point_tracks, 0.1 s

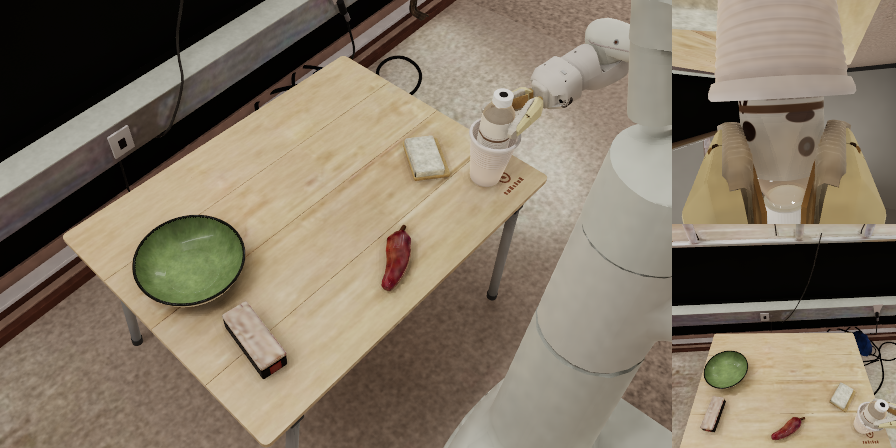R 319 -204 1277, -85 53 -10, 47 65 -60, 64. Camera 1027, 0 -63 -78
0: (550.4, 87.9, 1.289)
1: (487.0, 107.4, 1.302)
2: (513.9, 131.3, 1.252)

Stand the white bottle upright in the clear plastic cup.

0: (549.7, 90.6, 1.293)
1: (491.6, 114.6, 1.297)
2: (507.8, 129.0, 1.267)
